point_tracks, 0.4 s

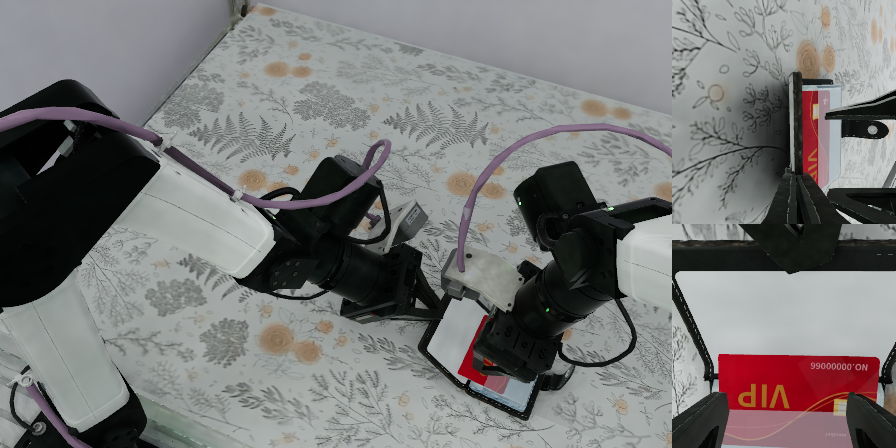R 171 131 742, -29 49 82, 46 -68 57, 59. L 109 95 758, 81 40 42, 54 -26 -80, 3. Camera 703, 0 -62 -78
0: (553.5, 299.7, 0.644)
1: (480.7, 373.2, 0.720)
2: (504.3, 316.8, 0.765)
10: (347.0, 269.0, 0.708)
11: (440.8, 307.7, 0.749)
12: (427.5, 311.1, 0.767)

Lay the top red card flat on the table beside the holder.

0: (556.5, 283.5, 0.625)
1: (468.1, 366.4, 0.694)
2: (503.0, 285.1, 0.756)
10: (345.6, 270.5, 0.708)
11: (437.9, 310.1, 0.752)
12: (426.0, 313.0, 0.767)
